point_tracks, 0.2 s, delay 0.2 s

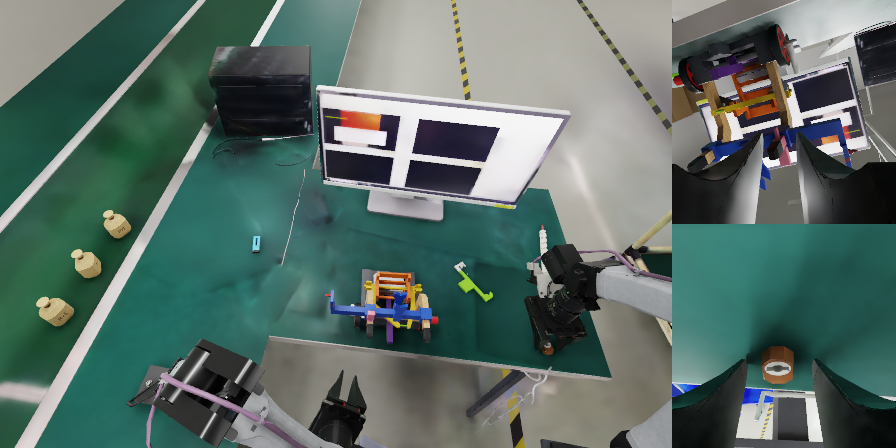R 487 275 865, 1 62 79, 100 -4 2, 49. L 20 304 721, 7 -28 96, -92 -40 -4, 24. Camera 869, 0 -61 -79
0: (572.7, 322.0, 0.770)
1: (532.6, 344.0, 0.864)
2: (562.1, 342.7, 0.865)
10: (343.0, 432.9, 0.607)
11: (336.0, 377.8, 0.720)
12: (357.1, 386.5, 0.722)

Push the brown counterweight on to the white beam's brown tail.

0: (572.7, 321.9, 0.770)
1: (542.0, 343.4, 0.865)
2: (552.7, 342.9, 0.865)
10: (343.0, 432.9, 0.607)
11: (336.1, 377.6, 0.720)
12: (357.2, 386.4, 0.722)
